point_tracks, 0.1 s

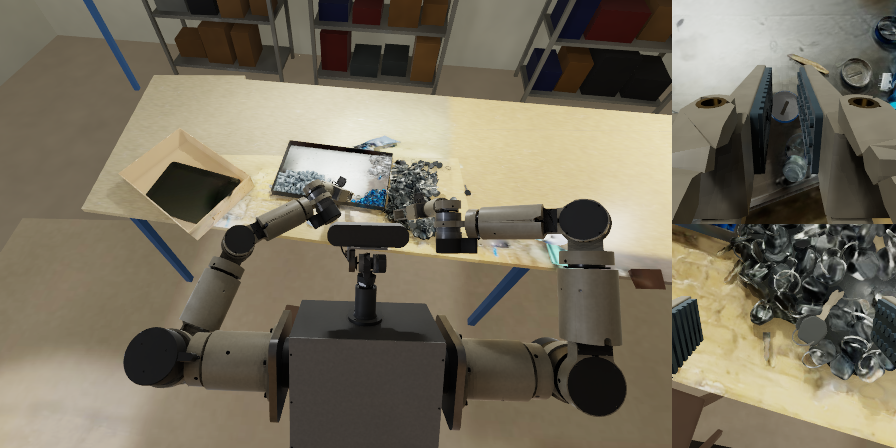R 236 -32 1107, -6 4 100, 99 -13 6, 75. L 39 -111 1289, 34 -3 94, 86 41 -30, 12. Camera 1035, -2 -55 -83
0: (422.6, 211.1, 0.988)
1: (396.3, 215.8, 1.105)
2: (425.8, 212.0, 1.110)
10: (335.7, 191.7, 1.176)
11: (350.6, 195.3, 1.285)
12: (342.9, 192.0, 1.294)

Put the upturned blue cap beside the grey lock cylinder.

0: (422.5, 211.2, 0.988)
1: (396.2, 215.8, 1.105)
2: (425.8, 212.0, 1.110)
10: (335.7, 191.7, 1.176)
11: (349.9, 195.0, 1.285)
12: (343.6, 192.2, 1.293)
